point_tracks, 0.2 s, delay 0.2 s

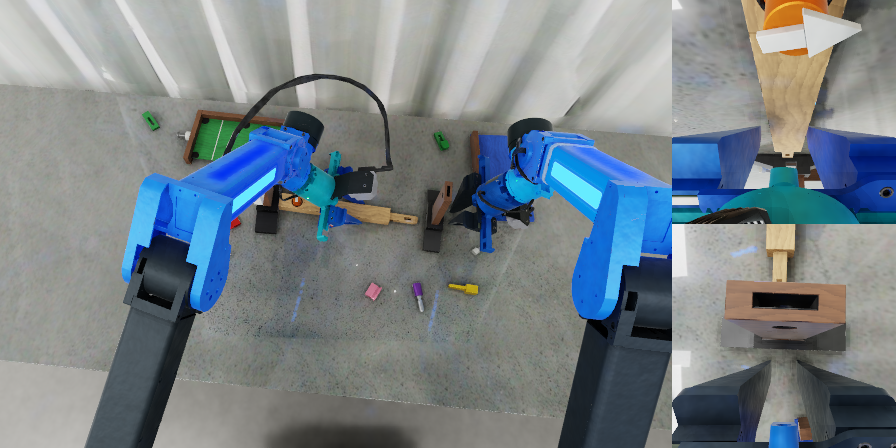R 215 -14 782, -42 30 86, 11 -92 37, 22. L 39 -23 800, 68 37 63, 15 -91 38, 38. Camera 750, 0 -38 -92
0: (503.9, 192.3, 0.679)
1: (454.1, 226.8, 0.775)
2: (454.3, 205.6, 0.790)
10: (310.9, 183.8, 0.724)
11: (358.9, 197.8, 0.811)
12: (354.9, 226.1, 0.789)

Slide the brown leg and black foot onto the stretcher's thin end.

0: (498.9, 194.9, 0.688)
1: (450.1, 228.4, 0.784)
2: (450.6, 207.7, 0.799)
10: (310.3, 182.8, 0.723)
11: (358.4, 196.2, 0.811)
12: (354.7, 224.4, 0.789)
